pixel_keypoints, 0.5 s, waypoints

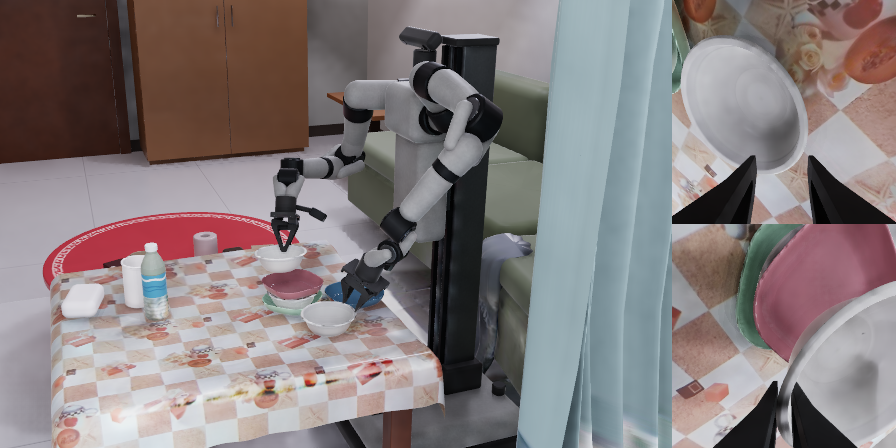R -137 63 1981, -4 100 -8, -9 -8 -99, 8. L 38 187 1765, -36 78 51, 77 56 -31, 32. Camera 873, 0 -94 -34

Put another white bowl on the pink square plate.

R451470496451539493451538498 L535565494526633494507609497
